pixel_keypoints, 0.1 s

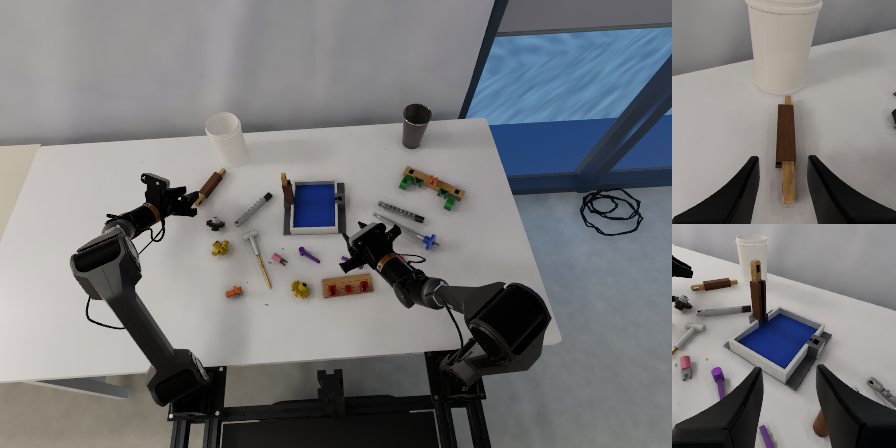R 45 20 942, -50 -50 71, 81 -55 18, 41. L -423 -88 1111, 40 -44 80, 90 34 -27, 38. Camera 979, -3 -49 -87

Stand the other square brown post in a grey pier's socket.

R547554500509522501527503499 L327482527366462524353453522
